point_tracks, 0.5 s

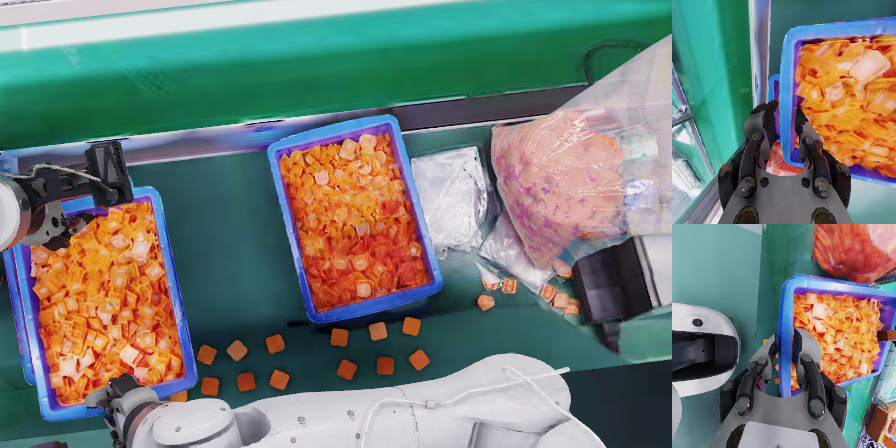R -258 208 958, -57 -3 82, -22 -96 -19, 21. L -306 -23 1004, 26 -8 96, 24 97 2, 21. Camera 1151, 0 -19 -98
0: (151.4, 429.7, 0.859)
1: (115.4, 421.7, 0.961)
2: (105.6, 389.2, 0.954)
10: (19.0, 212.2, 0.889)
11: (85.4, 221.8, 1.004)
12: (76.8, 188.4, 1.004)

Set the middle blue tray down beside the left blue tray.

0: (133.1, 438.3, 0.866)
1: (97.5, 421.0, 0.967)
2: (92.6, 405.2, 0.963)
10: (0.8, 222.7, 0.893)
11: (66.3, 222.7, 1.009)
12: (62.2, 206.6, 1.009)
